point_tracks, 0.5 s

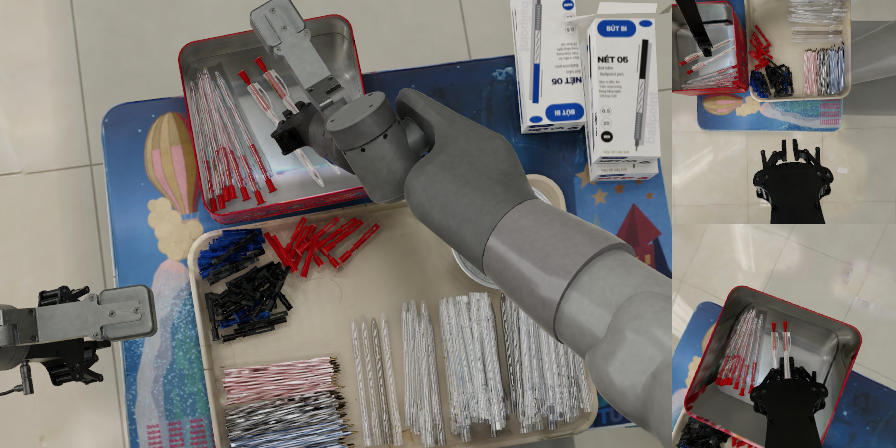R -41 -119 1216, -31 -21 93, 81 -57 14, 9. L -235 108 1089, 37 8 93, 19 97 -15, 12. Camera 1198, 0 -15 -99
0: (331.8, 129.6, 1.104)
1: (287.2, 122.2, 1.214)
2: (308.9, 107.2, 1.218)
10: (16.8, 337.3, 0.978)
11: (97.0, 351.1, 1.087)
12: (92.0, 319.2, 1.092)

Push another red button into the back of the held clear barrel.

0: (331.4, 131.0, 1.104)
1: (281.3, 127.3, 1.213)
2: (314.2, 104.6, 1.219)
10: (17.2, 337.5, 0.978)
11: (97.3, 351.0, 1.087)
12: (92.3, 319.4, 1.091)
